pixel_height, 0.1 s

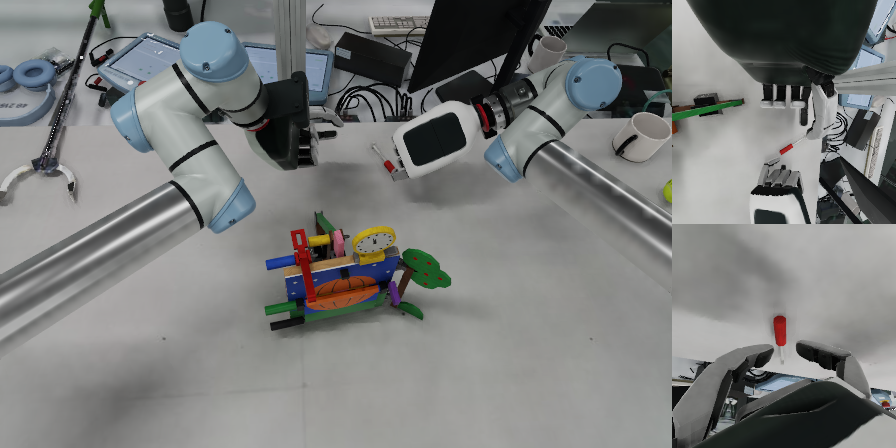R 181 748 609, -25 86 44, -88 -1 -48, 24, tips 25 110 202, 29 146 205, 11 102 144, -14 105 142, -31 108 141. L 31 647 627, 91 25 33, -29 95 9, 24, tips -29 101 210, -31 139 211, -15 98 148, 10 103 143, 26 109 141. Camera 804, 4 85 52, 100 -4 0

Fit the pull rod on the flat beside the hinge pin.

R405168056500500500506t500500500i500499500 L337128157500500500506t500500500i500500500m500500500r500500500l500500500
